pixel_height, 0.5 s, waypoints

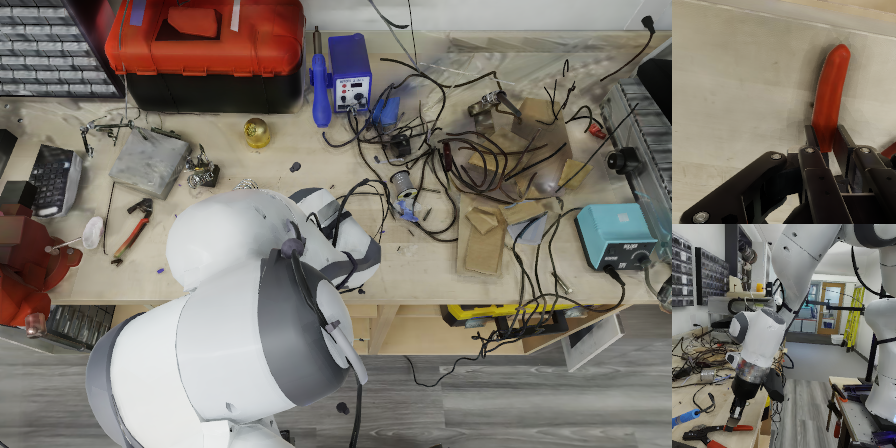R -107 916 361, -3 95 31, -99 2 -16, 18. Camera 936, 0 89 45, 100 0 0

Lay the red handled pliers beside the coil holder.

R286263021501500502518
